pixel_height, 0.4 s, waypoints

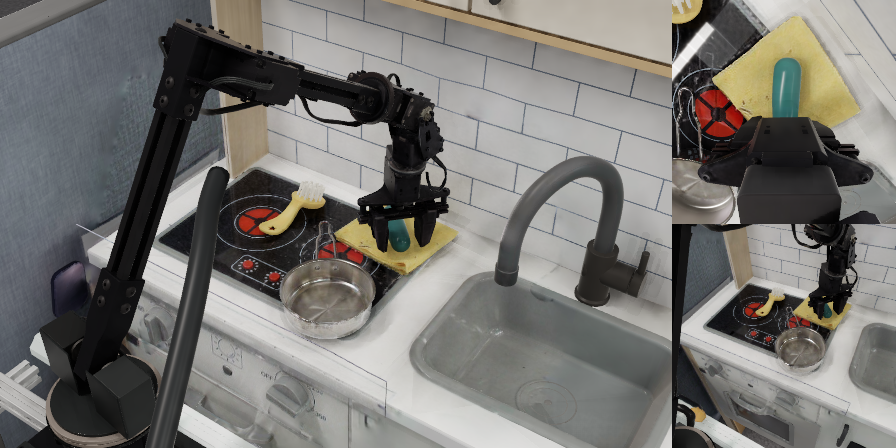R 72 594 755, 0 100 0, 98 0 21, 36. Camera 625, 0 61 79, 100 0 0

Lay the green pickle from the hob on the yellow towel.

R401216059499500500514
